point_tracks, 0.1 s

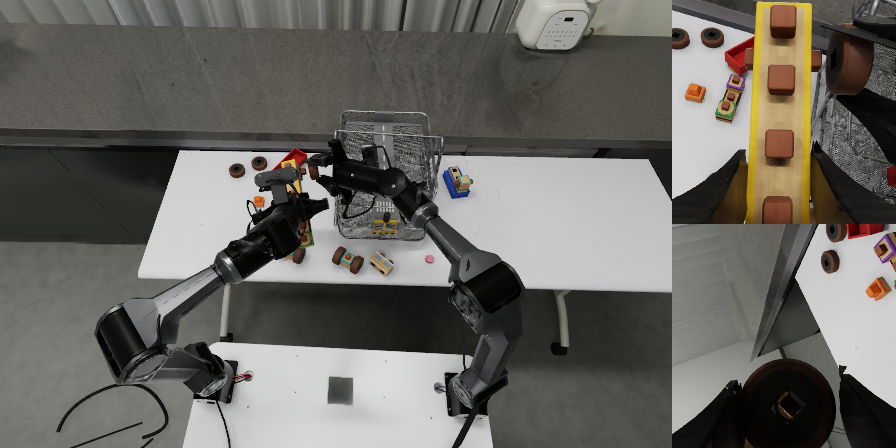R -42 -131 846, -75 -27 60, 19 79 58, 51. L -90 -48 797, 3 -31 95, 97 -21 -10, 31. Camera 938, -1 -53 -85
0: (358.7, 177.6, 0.774)
1: (314.7, 154.1, 0.826)
2: (321.2, 180.9, 0.867)
10: (286.3, 218.2, 0.683)
11: (306.4, 199.5, 0.794)
12: (283.9, 204.5, 0.799)

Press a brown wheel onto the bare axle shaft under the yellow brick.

0: (357.6, 178.3, 0.777)
1: (314.2, 157.8, 0.832)
2: (319.8, 179.3, 0.866)
10: (286.2, 218.2, 0.683)
11: (303.2, 200.1, 0.795)
12: (286.9, 203.7, 0.798)
